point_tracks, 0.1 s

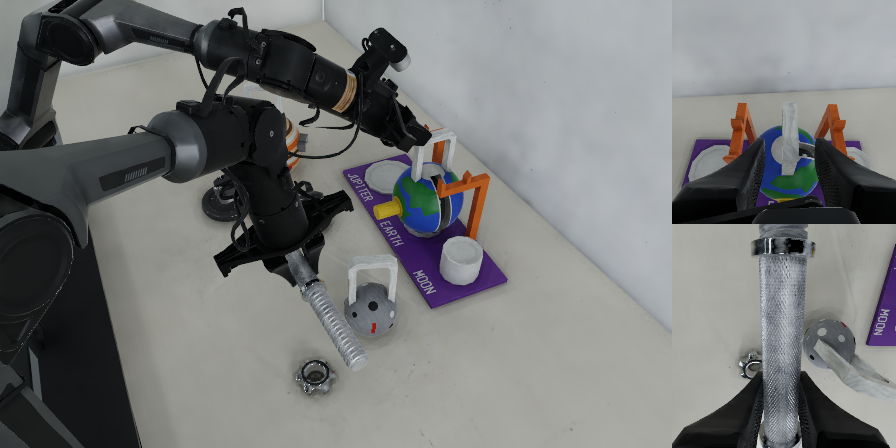R -44 54 679, 19 65 74, 87 -46 18, 24. L 109 -136 782, 75 22 62, 38 64 -67, 39. Camera 669, -1 -71 -71
0: (272.5, 202.1, 0.591)
1: (283.7, 276.9, 0.675)
2: (315.5, 259.7, 0.683)
10: (351.0, 96.7, 0.707)
11: (423.5, 138.6, 0.762)
12: (403.9, 117.0, 0.801)

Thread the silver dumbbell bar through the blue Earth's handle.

0: (294.7, 194.2, 0.566)
1: (322.2, 265.5, 0.653)
2: (336.6, 256.5, 0.655)
10: (351.0, 96.9, 0.707)
11: (423.6, 139.0, 0.762)
12: (403.7, 117.0, 0.802)
